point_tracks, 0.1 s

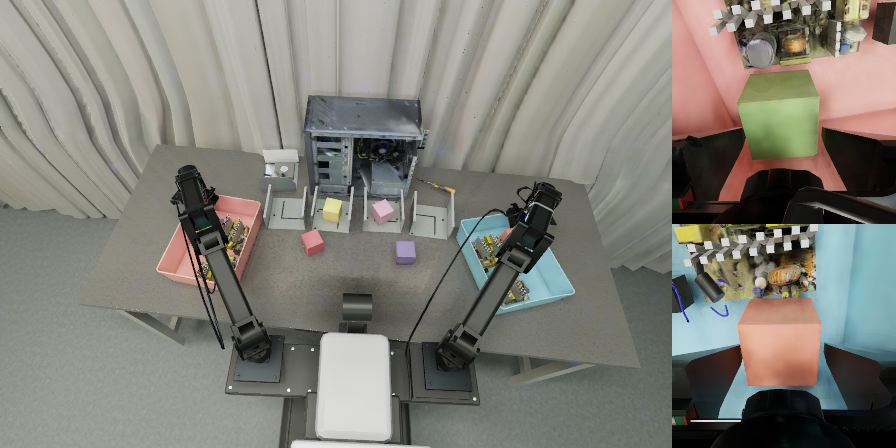R 632 41 1244, 11 50 86, -13 -85 51, 71. L -482 -26 1284, -21 43 88, -40 78 -47, 70. Camera 1146, 0 -51 -86
0: (528.2, 218.1, 1.141)
1: (521.3, 247.3, 1.221)
2: (511.0, 224.8, 1.268)
10: (198.6, 200.7, 1.179)
11: (195.7, 226.6, 1.263)
12: (210.2, 207.4, 1.306)

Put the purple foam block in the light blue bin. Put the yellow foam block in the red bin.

0: (529.7, 216.8, 1.134)
1: (522.7, 246.2, 1.214)
2: (512.2, 223.4, 1.261)
10: (198.0, 199.5, 1.173)
11: (195.0, 225.7, 1.257)
12: (209.7, 206.1, 1.300)
